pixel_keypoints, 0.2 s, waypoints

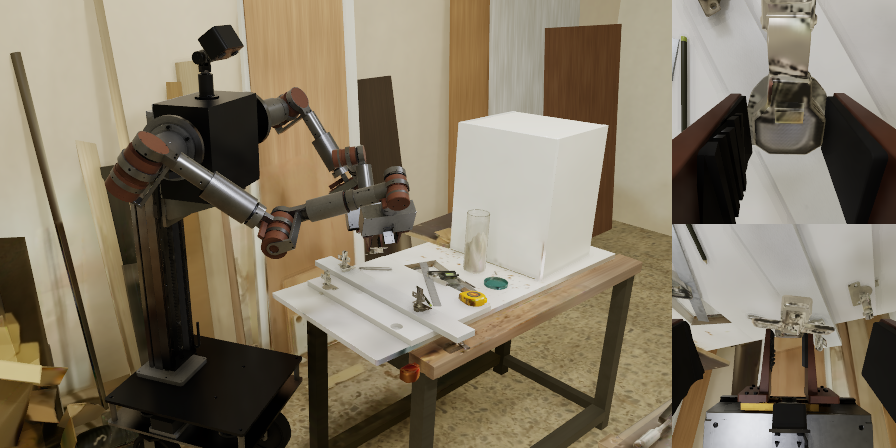R 133 44 1785, -5 57 82, -98 13 -15, 72. L 115 69 1890, 13 99 -7, -98 12 -15, 30. Camera 887, 0 -94 -34

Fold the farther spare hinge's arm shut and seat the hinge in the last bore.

R551486500563520500530526500 L532475500531535500544533499
